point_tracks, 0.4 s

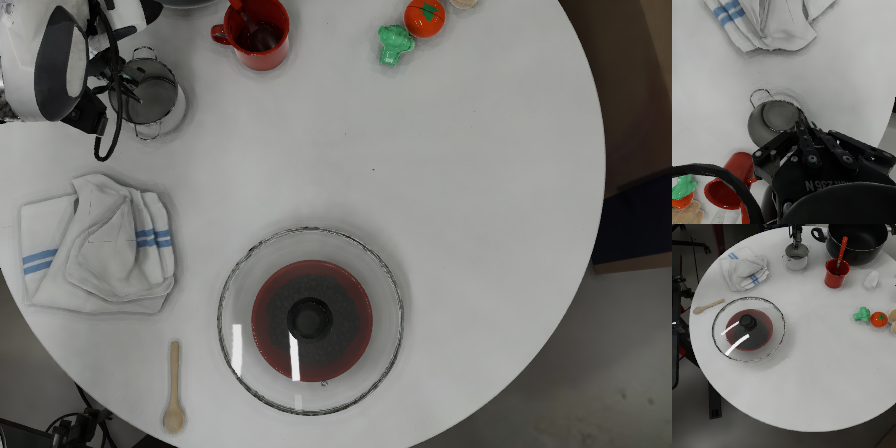R -304 -198 947, 1 15 99, -92 -39 7, 4. Camera 979, 1 -12 -99
0: (85.6, 46.9, 0.828)
1: (125.7, 85.1, 0.946)
2: (110.1, 78.6, 0.948)

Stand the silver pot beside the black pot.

0: (86.7, 45.9, 0.832)
1: (126.3, 82.4, 0.950)
2: (113.4, 76.9, 0.951)
